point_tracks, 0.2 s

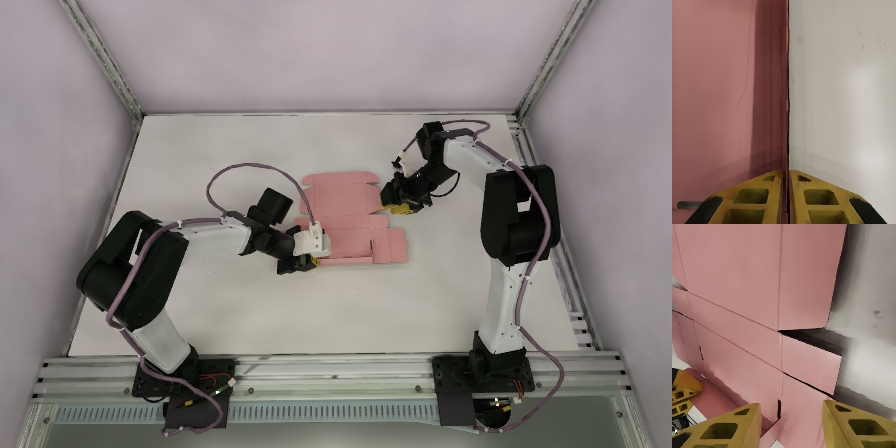R 130 -38 927, -58 49 66, 81 22 54, 29. L -49 89 896, 66 37 65, 1 86 -51, 1. Camera 852, 0 -49 -87
0: (425.2, 180.6, 0.849)
1: (381.8, 205.7, 0.914)
2: (396.6, 210.7, 0.941)
10: (276.6, 244.4, 0.817)
11: (315.3, 265.8, 0.890)
12: (315.4, 257.5, 0.901)

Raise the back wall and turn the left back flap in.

0: (425.9, 180.8, 0.852)
1: (386.0, 212.6, 0.911)
2: (401.8, 217.2, 0.936)
10: (275.8, 244.9, 0.816)
11: (314.9, 265.7, 0.889)
12: (315.0, 257.9, 0.899)
